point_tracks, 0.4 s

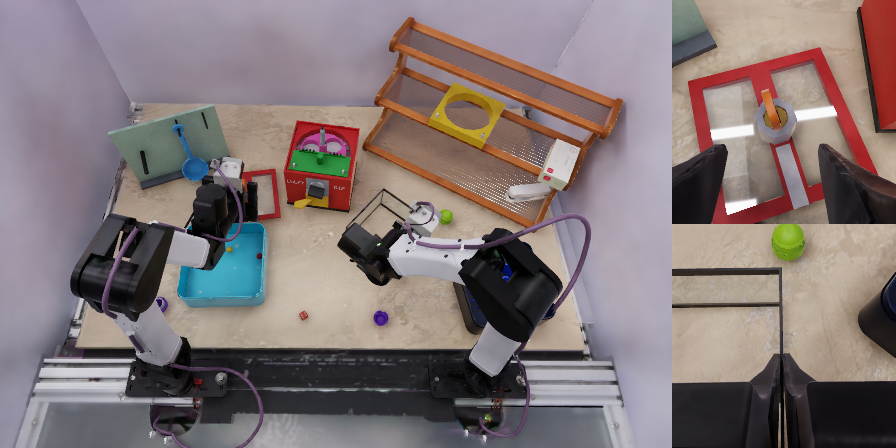R 178 44 999, 57 -38 72, 76 57 -30, 2. L -230 -69 1059, 13 -62 77, 99 14 -6, 68. Camera 963, 2 -48 -88
0: (388.5, 267.5, 0.912)
1: (410.2, 240.5, 1.002)
2: (418.2, 246.3, 0.995)
10: (224.3, 226.5, 0.966)
11: (258.5, 197.8, 1.057)
12: (222.6, 192.9, 1.062)

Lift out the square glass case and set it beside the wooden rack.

0: (388.5, 266.6, 0.910)
1: (410.9, 239.8, 0.999)
2: (418.1, 245.0, 0.993)
10: (224.3, 226.4, 0.966)
11: (258.5, 197.8, 1.057)
12: (222.7, 192.9, 1.062)
